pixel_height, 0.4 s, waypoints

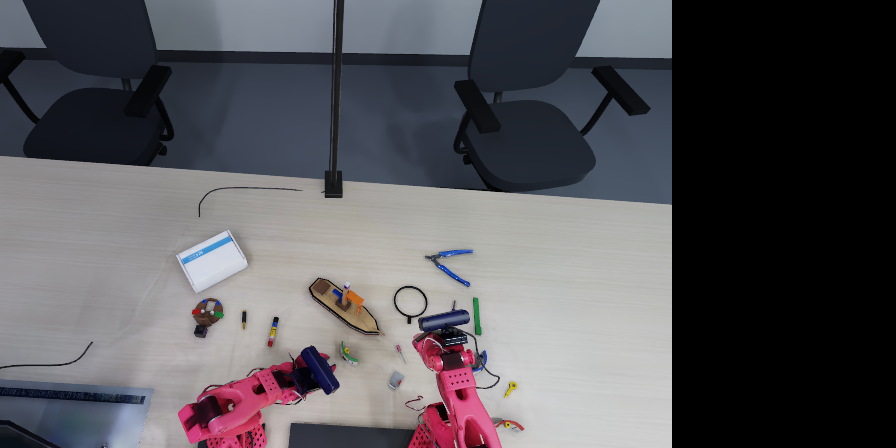R 184 782 260, -8 88 46, 54 43 -72, 11. L 6 838 235, 57 71 42, 59 -1 -81, 18. Camera 878, 2 82 57, 100 -3 0

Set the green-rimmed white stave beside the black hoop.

R418341096500500500499 L293336065487457512501
